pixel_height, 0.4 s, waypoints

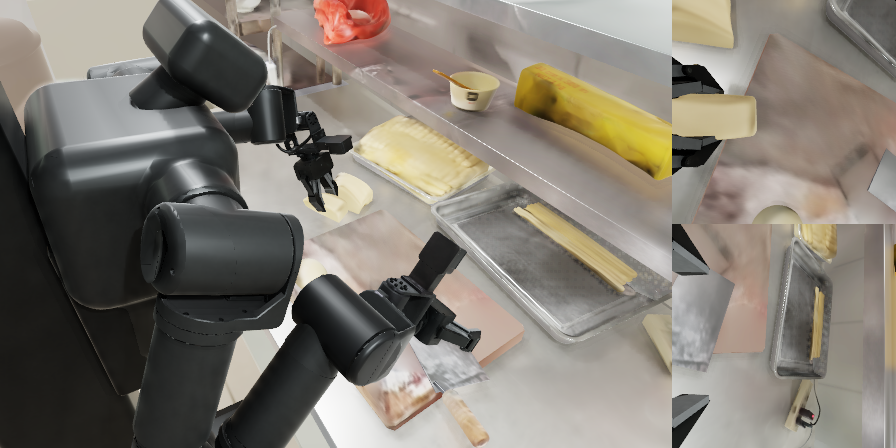R 192 626 535, 63 59 51, 62 1 -79, 107. L -22 718 971, 31 92 -24, -58 -1 -81, 40. Camera 818, 0 63 78, 100 0 0

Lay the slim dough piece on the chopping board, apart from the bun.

L344230099500530500488
